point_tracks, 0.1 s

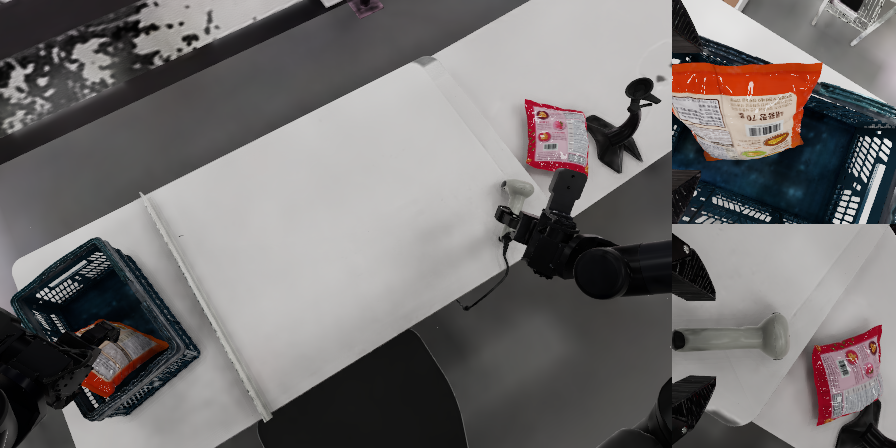R 405 -14 1006, 17 -22 96, 95 31 -10, 65. L -441 255 847, -15 30 94, 49 -81 33, 95. Camera 1068, 0 -32 -95
0: (536.1, 230.3, 0.890)
1: (503.3, 211.5, 1.010)
2: (542.1, 223.7, 1.001)
10: (69.4, 362.5, 0.734)
11: (115.2, 335.5, 0.866)
12: (73.9, 392.6, 0.828)

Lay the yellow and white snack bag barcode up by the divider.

0: (536.1, 230.2, 0.890)
1: (503.1, 211.4, 1.010)
2: (542.4, 223.8, 1.001)
10: (71.6, 362.1, 0.741)
11: (116.6, 335.4, 0.873)
12: (75.9, 391.9, 0.835)
